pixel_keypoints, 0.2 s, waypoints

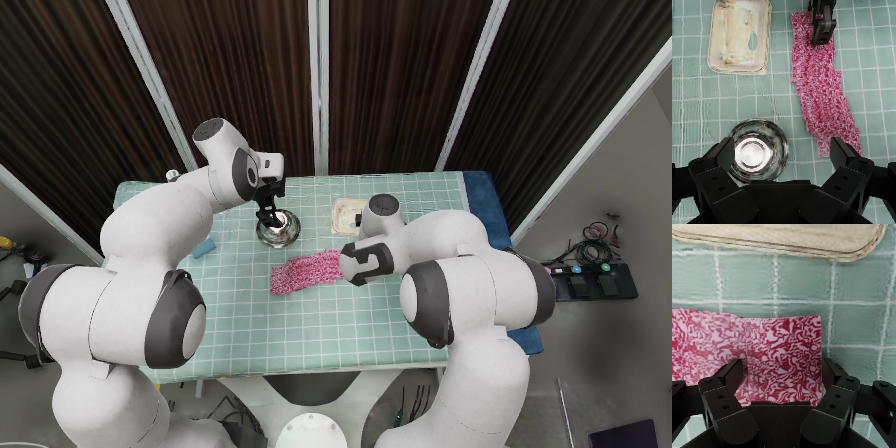R 96 116 1283, -4 49 87, 100 -3 6, 70. L -145 -37 1148, 33 46 82, 0 87 -49, 85. Camera 1189, 2 -49 -87

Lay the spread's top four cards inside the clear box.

R537532499518561499546560498 L423442500443507498446452502
